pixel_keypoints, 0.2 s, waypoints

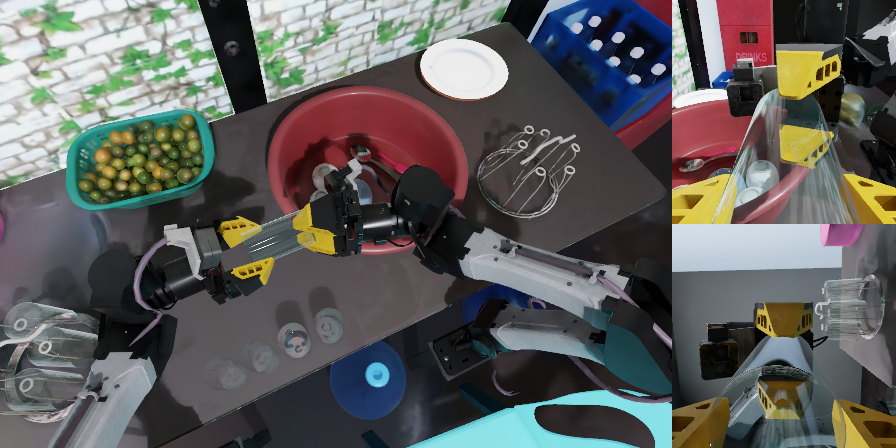R -50 10 566, -99 12 -5, 1 43 90, 52. L -116 33 556, 91 -38 18, 42 82 -39, 52. Camera 808, 0 -41 -91

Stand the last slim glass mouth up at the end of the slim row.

R544495500464488478471528520 L347581498432559502417507494
